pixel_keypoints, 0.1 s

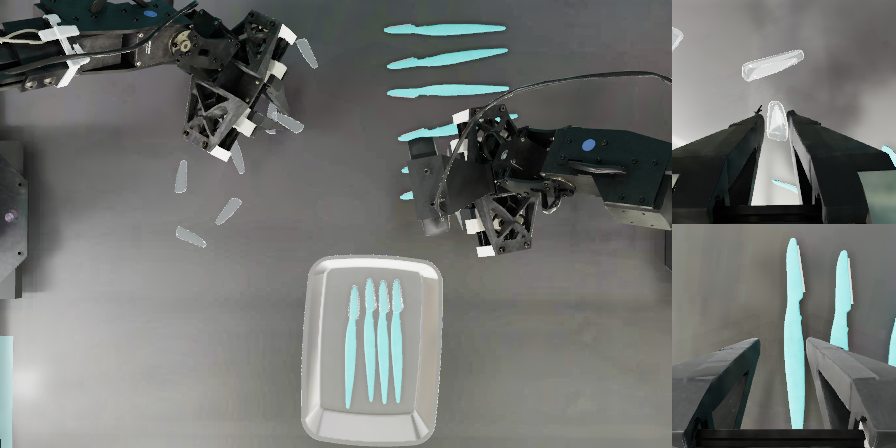R 138 -39 824, -32 8 94, -17 -98 2, 22. L -68 -125 834, 37 21 90, 49 -87 0, 12. Camera 870, -2 -1 -100

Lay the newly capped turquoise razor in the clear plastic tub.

R675427517622479515615419515 L392291498450336499441360499
